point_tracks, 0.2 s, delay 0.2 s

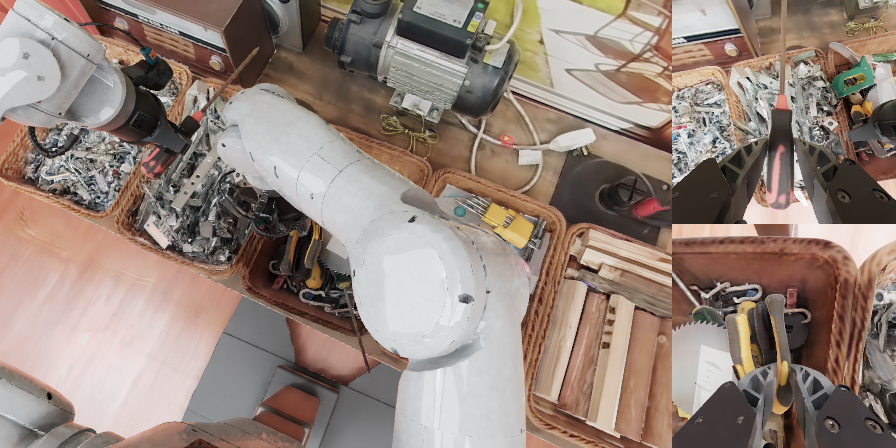R -71 6 754, 8 50 86, -95 -23 22, 15. L -244 -130 657, 15 8 99, 82 56 -16, 29. Camera 779, 0 -29 -96
0: (282.8, 188.0, 0.651)
1: (305.0, 229.9, 0.750)
2: (286.3, 225.1, 0.758)
10: (126.9, 112.5, 0.538)
11: (188.1, 147.1, 0.653)
12: (164.1, 130.4, 0.660)

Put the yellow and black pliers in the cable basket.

0: (276.4, 199.3, 0.621)
1: (293.7, 245.3, 0.717)
2: (282.6, 242.4, 0.721)
10: (126.8, 112.7, 0.538)
11: (180.9, 142.3, 0.655)
12: (171.0, 135.4, 0.658)
